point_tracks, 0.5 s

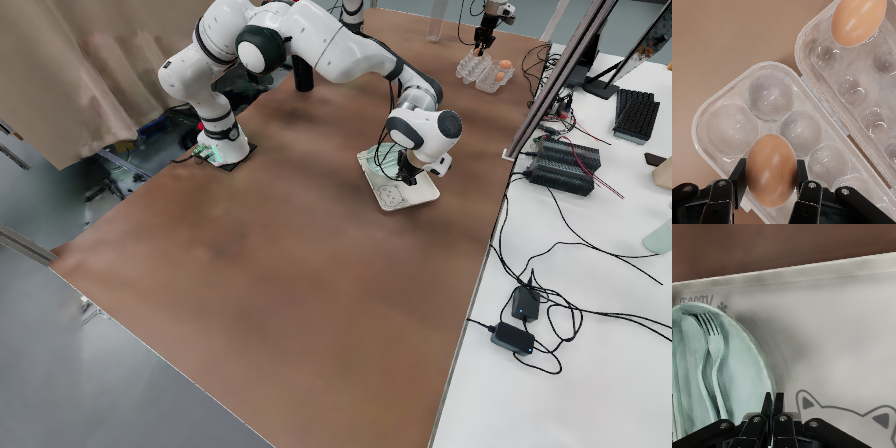R 228 -174 1009, -11 18 98, 25 96 -14, 4. L 744 -900 1478, 1 58 82, 25 79 -56, 42. Camera 778, -2 -58 -82
0: (412.7, 162.0, 0.892)
1: (399.0, 172.0, 1.011)
2: (400.9, 178.2, 1.008)
10: (488.4, 25.1, 1.380)
11: (481.8, 54.2, 1.460)
12: (475.4, 48.9, 1.495)

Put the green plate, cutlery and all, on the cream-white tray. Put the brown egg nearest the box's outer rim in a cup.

0: (412.8, 167.5, 0.914)
1: (399.6, 177.1, 1.032)
2: (401.2, 182.3, 1.030)
10: (481.7, 30.9, 1.409)
11: (473.7, 57.4, 1.501)
12: (471.5, 55.5, 1.514)
